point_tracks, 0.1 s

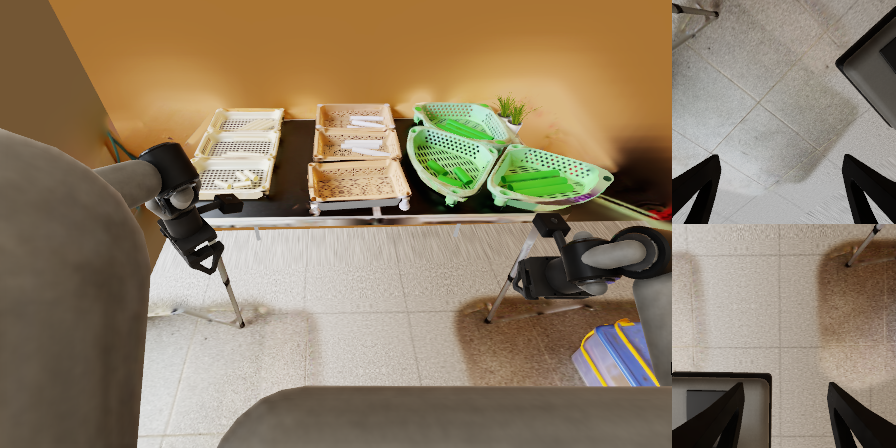R 366 114 622, -2 34 94, 100 0 2, 52. L -269 67 659, 0 69 72, 70 52 -49, 77. Base. Camera 677, 0 -70 -72
0: (576.2, 272.2, 0.509)
1: (512.3, 285.1, 0.621)
2: (550.4, 284.8, 0.622)
10: (180.4, 214.6, 0.572)
11: (213.3, 272.0, 0.635)
12: (189.0, 244.2, 0.683)
base: (0.000, 0.000, 0.000)

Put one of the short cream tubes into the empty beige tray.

0: (576.1, 272.2, 0.508)
1: (512.2, 285.1, 0.621)
2: (550.3, 284.8, 0.622)
10: (180.4, 214.5, 0.572)
11: (213.3, 272.0, 0.635)
12: (188.8, 244.0, 0.683)
base: (0.010, 0.000, 0.001)
